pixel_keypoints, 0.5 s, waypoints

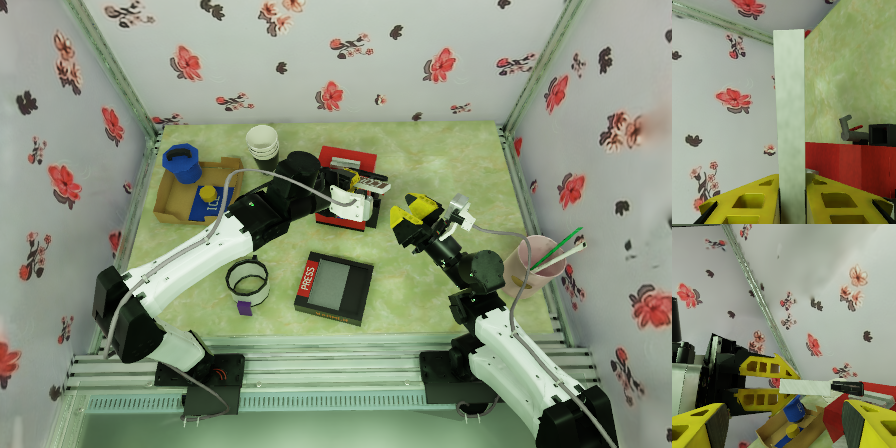R 130 -37 765, -66 -75 5, 55 -43 71, 57. L 38 -86 815, 70 -31 64, -4 88 47, 9. Camera 985, -1 -49 -87

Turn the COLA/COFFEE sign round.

R595557478545491512569475505 L475460500521443487516433512
